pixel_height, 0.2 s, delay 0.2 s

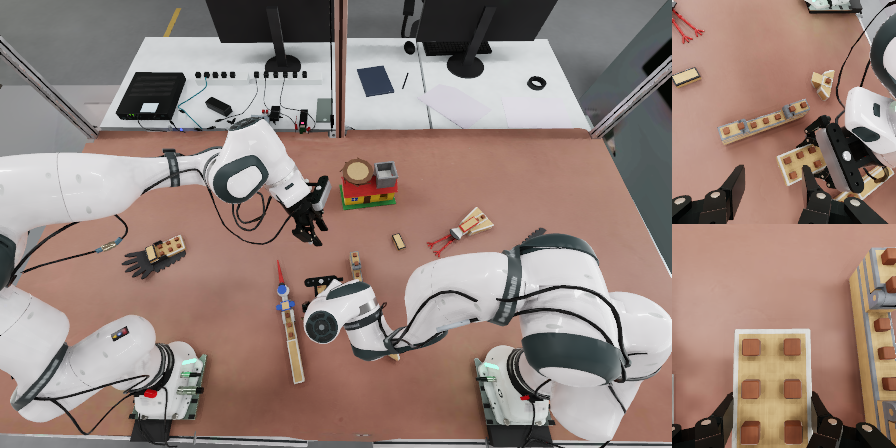R -41 976 200, -3 93 36, 99 -2 13, 64. L -49 732 327, 40 86 -33, -26 -24 -94, 51. Camera 1046, -1 90 44, 100 1 0

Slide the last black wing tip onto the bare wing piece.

R334276176556437458460 L323235311502494507501
